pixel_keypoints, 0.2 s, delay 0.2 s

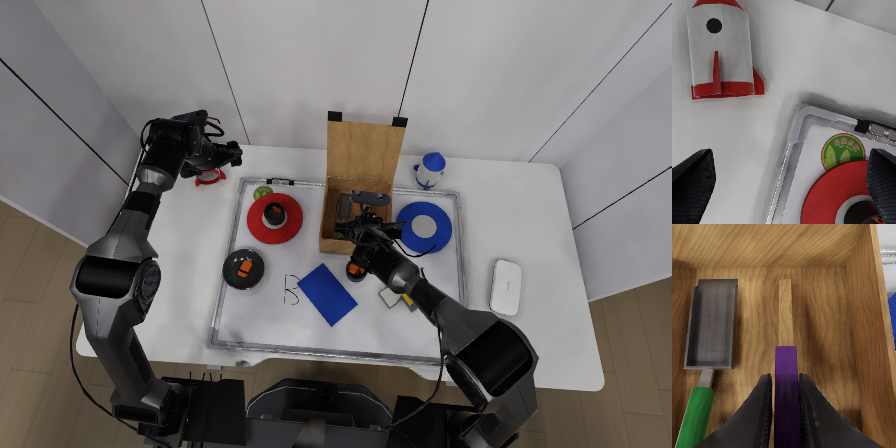R 73 -3 853, 4 -21 98, 99 11 -2, 12. L -275 -140 846, 1 5 100, 97 -24 0, 85. Camera 876, 1 -40 -92

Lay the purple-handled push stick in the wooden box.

R532517503526497503534498503 L339376583384384570341405574
